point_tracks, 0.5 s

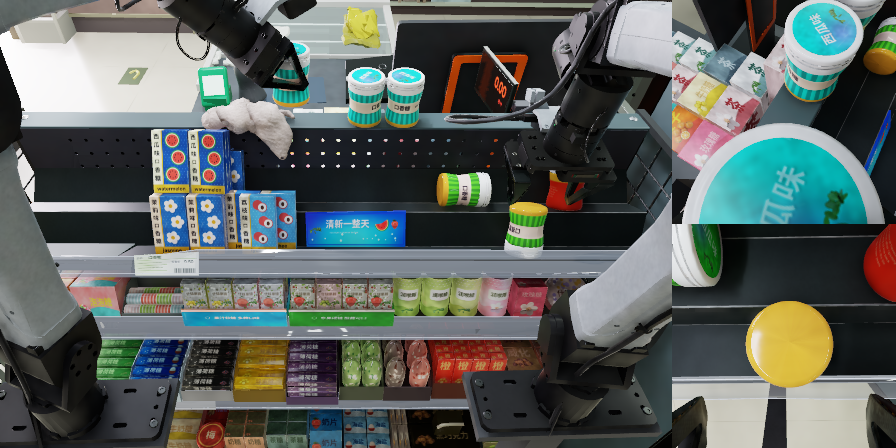R 285 -40 658, -2 61 79, 100 1 2, 79. L -64 -210 660, 60 27 76, 51 60 -62, 51. Camera 551, 1 -71 -70
0: (577.3, 128.3, 0.563)
1: (505.6, 194.5, 0.657)
2: (576.2, 195.3, 0.658)
10: (223.6, 22.8, 0.570)
11: (302.2, 84.0, 0.638)
12: (279.4, 63.4, 0.682)

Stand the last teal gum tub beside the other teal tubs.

0: (568.3, 149.4, 0.590)
1: (501.5, 210.4, 0.684)
2: (568.9, 211.4, 0.685)
10: (248.2, 33.5, 0.594)
11: (319.6, 89.5, 0.666)
12: (299.8, 71.6, 0.703)
